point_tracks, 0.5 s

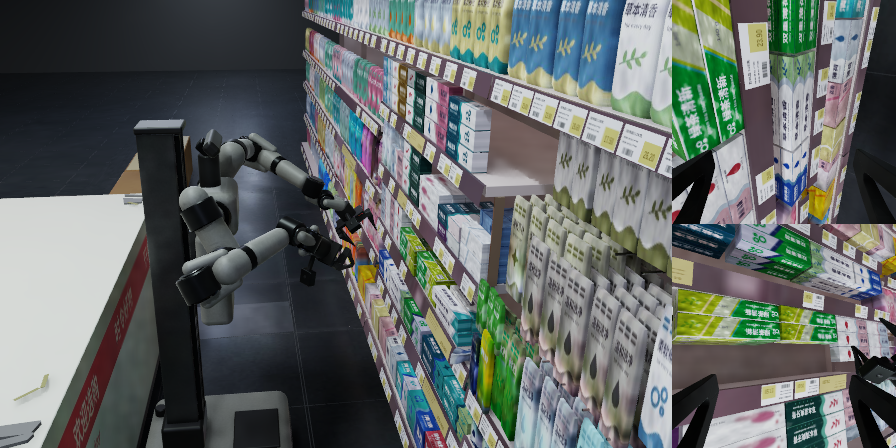R 13 99 1821, 56 34 76, -69 -31 65, 83. L 96 40 2185, 58 74 36, -81 58 10, 90. Camera 1429, 0 -94 -34
0: (316.1, 245.2, 1.731)
1: (353.4, 264.9, 1.788)
2: (328.2, 252.5, 1.855)
10: (344.0, 209.6, 2.142)
11: (351.1, 244.9, 2.190)
12: (377.1, 226.3, 2.179)

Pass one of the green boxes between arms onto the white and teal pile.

0: (326.3, 266.7, 1.793)
1: (361.3, 274.7, 1.870)
2: (331.8, 266.7, 1.922)
10: (355.6, 217.8, 2.174)
11: (370.5, 249.7, 2.223)
12: (391.6, 226.8, 2.203)
